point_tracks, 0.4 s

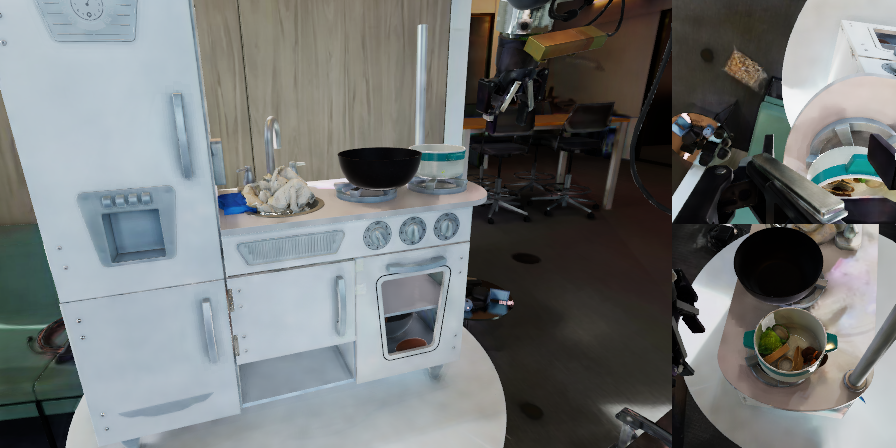R 329 -189 772, 7 82 57, -91 28 -29, 72. Camera 669, -3 -95 -32
0: (517.3, 61.2, 0.704)
1: (524.2, 121.4, 0.786)
2: (486.8, 131.5, 0.759)

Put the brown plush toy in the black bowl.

0: (467.9, 75.4, 0.777)
1: (464.2, 128.1, 0.867)
2: (439.8, 130.3, 0.856)
